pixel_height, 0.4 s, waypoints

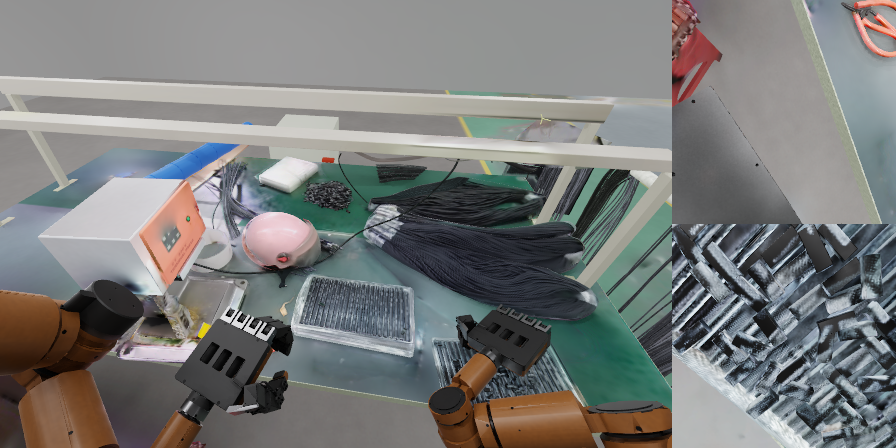R 434 757 401, 13 99 1, -99 14 -5, 23, tips -95 -80 143, -91 -106 142, -63 -118 139, -37 -90 42, -19 -109 35. L -118 628 301, 37 92 17, -17 -11 98, 41, tips -94 77 146, -98 118 149, -73 135 148, -37 90 43, -18 109 35. Base. Head 0 39. Camera 787, 0 63 78, 100 0 0

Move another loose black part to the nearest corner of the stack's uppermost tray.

R491336060501469500499t500500500i500500500m500500500r500500500l500500500 L282361159500500500499t500500500i500500500m500500500r500500500l500500500 B500500500
